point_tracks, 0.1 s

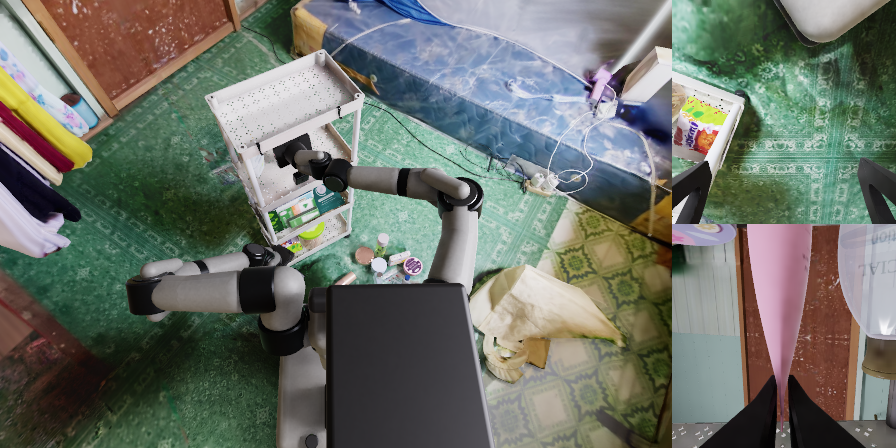R -154 -244 1005, -50 -60 62, -86 45 -25, 7. L -198 158 1196, -3 45 89, -55 74 -39, 89. Camera 1494, 0 -46 -89
0: (299.2, 157.3, 0.931)
1: (284.8, 134.2, 1.009)
2: (276.1, 138.0, 1.002)
10: (271.4, 258.7, 1.088)
11: (265.6, 285.2, 1.174)
12: (286.1, 259.1, 1.217)

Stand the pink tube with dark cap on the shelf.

0: (295.6, 155.8, 0.935)
1: (280.8, 134.7, 1.015)
2: (273.9, 137.7, 1.010)
10: (271.4, 258.7, 1.088)
11: (265.7, 285.2, 1.174)
12: (286.1, 259.1, 1.217)
